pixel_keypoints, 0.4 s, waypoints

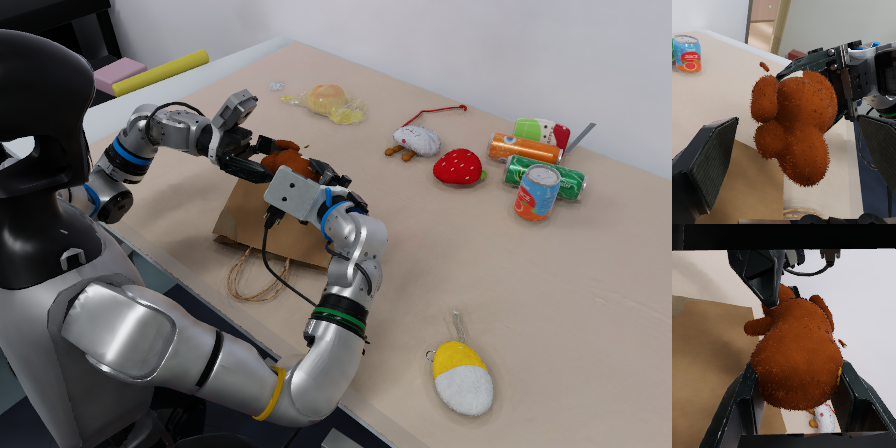R -46 -70 755, -42 -53 74, 50 -81 -30, 40. L -78 -84 756, 92 34 -20, -34 42 -84, 82. Camera 640, 0 -73 -69

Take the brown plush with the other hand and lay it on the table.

R504491499460450498476404501 L378379499445420540454410459
